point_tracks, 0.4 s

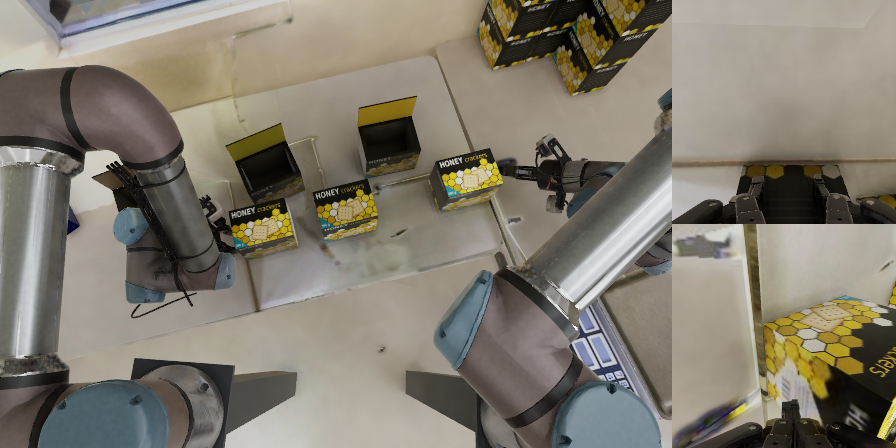R 429 -138 1174, -64 -16 75, -76 -1 -65, 0. L -262 45 1169, 51 14 85, -25 -92 30, 43. Camera 1160, -3 -30 -95
0: (546.0, 174.8, 1.084)
1: (502.4, 171.4, 1.180)
2: (498.4, 170.8, 1.167)
10: (199.7, 236.1, 1.067)
11: (233.0, 230.1, 1.178)
12: (237.4, 252.7, 1.159)

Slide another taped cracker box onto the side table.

0: (544.0, 176.4, 1.094)
1: (501.0, 172.9, 1.190)
2: (497.0, 172.3, 1.177)
10: (214.5, 232.8, 1.068)
11: (246.3, 226.9, 1.179)
12: (250.9, 249.7, 1.160)
